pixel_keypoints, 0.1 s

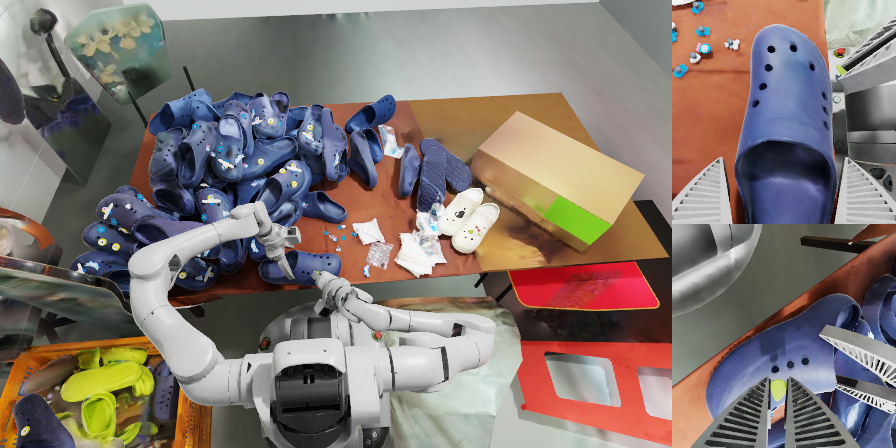R -68 188 1315, -37 -12 92, -79 -49 -38, 17. L -171 145 1368, 25 52 81, 7 83 -56, 119. Camera 1298, -1 -55 -84

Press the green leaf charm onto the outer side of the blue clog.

R493590500483579498479574502 L444535503456580504456537500
